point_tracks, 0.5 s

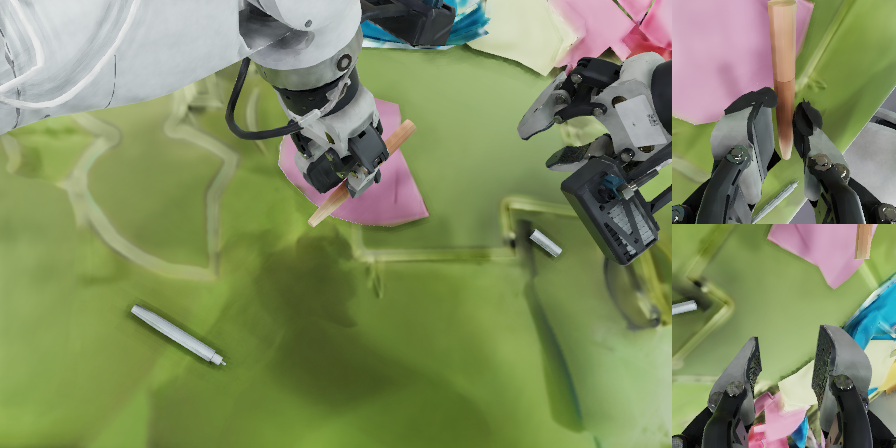R 168 -69 712, -64 17 75, -59 -74 -33, 38. L 14 -38 711, 22 52 83, 69 52 -50, 10. Camera 699, 28 -28 -92
0: (682.3, 97.4, 0.622)
1: (561.4, 166.4, 0.722)
2: (524.9, 110.7, 0.702)
10: (318.4, 79.9, 0.612)
11: (366.0, 186.0, 0.703)
12: (339.8, 167.6, 0.719)

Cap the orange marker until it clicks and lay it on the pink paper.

0: (750.8, 33.9, 0.630)
1: (654.2, 146.2, 0.723)
2: (607.8, 92.3, 0.726)
10: (387.4, 108.7, 0.621)
11: (359.2, 190.0, 0.727)
12: (355.7, 168.1, 0.734)
